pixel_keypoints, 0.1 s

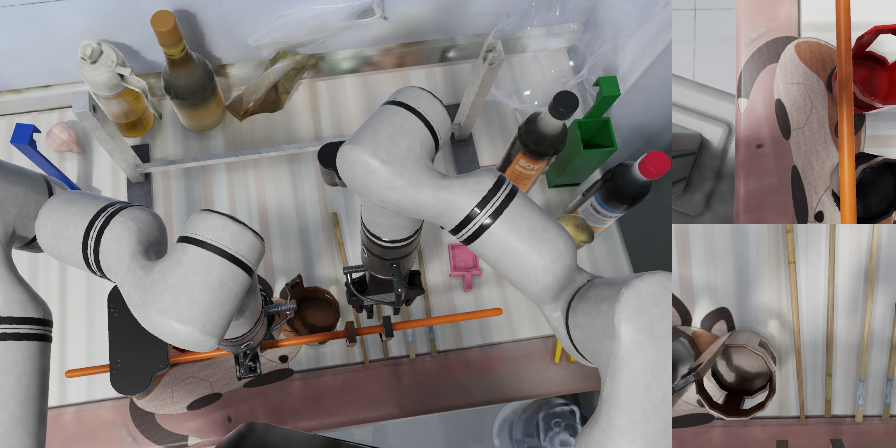R 57 101 734, 2 50 86, 99 -13 5, 26. L -101 145 705, -5 35 93, -15 -93 34, 10. Camera 892, 0 -31 -95

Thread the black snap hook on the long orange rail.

R551558500526627500566619500 L405653500414670498416695503
